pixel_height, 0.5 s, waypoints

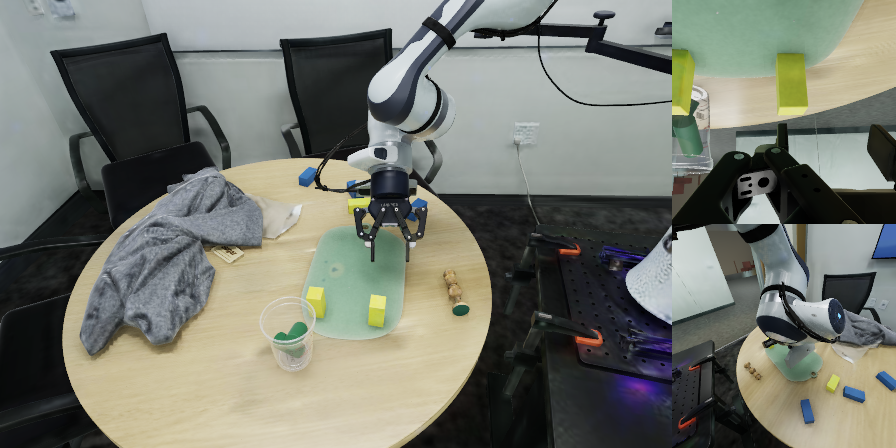R 85 541 547, -4 64 -77, 99 -5 -10, 60. Camera 651, -2 64 77, 100 3 0

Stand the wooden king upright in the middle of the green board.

R456265073510489505499
